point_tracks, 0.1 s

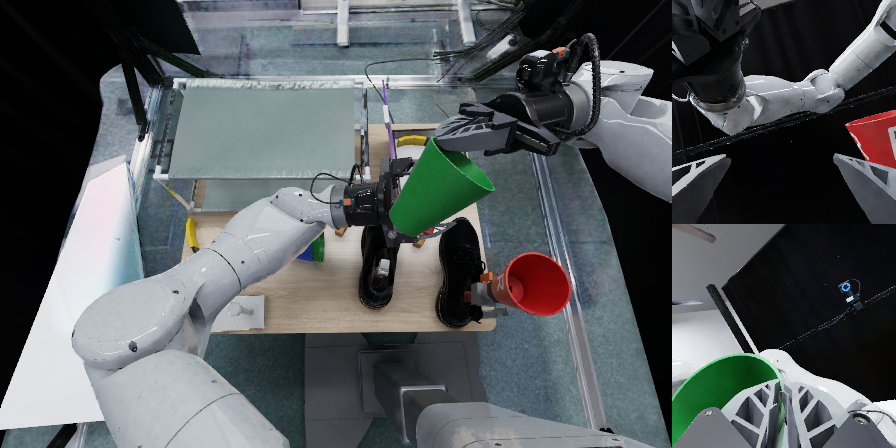R 128 -97 368, -94 25 -24, -34 -57 75, 5. L 176 -42 495, 95 -6 -31, 5 100 -3, 77. Camera 792, 0 -32 -95
0: (522.2, 125.3, 0.397)
1: (449.2, 146.5, 0.359)
2: (436.8, 138.9, 0.378)
10: (372.2, 204.0, 0.533)
11: (447.6, 228.1, 0.494)
12: (443.7, 168.1, 0.497)

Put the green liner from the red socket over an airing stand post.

0: (495.3, 125.1, 0.426)
1: (429.3, 132.4, 0.376)
2: (419.5, 128.3, 0.391)
10: (373.7, 207.1, 0.535)
11: (451.1, 223.5, 0.482)
12: (440.2, 162.4, 0.486)
